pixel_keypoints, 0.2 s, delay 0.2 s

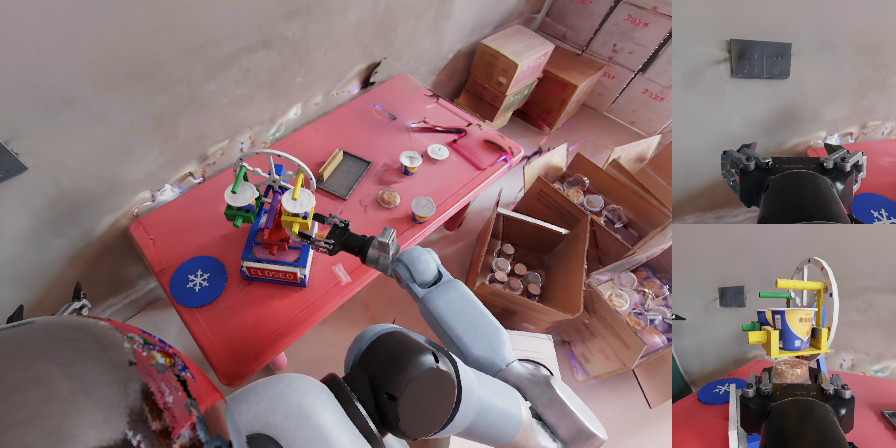R -86 -2 867, -89 -33 32, 46 -74 49, 54. L -565 136 703, -42 -57 71, 89 -39 22, 104. Camera 883, 0 -55 -83

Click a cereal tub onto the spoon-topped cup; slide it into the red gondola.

R509524501461507513469492490 L207675500240589494194616506
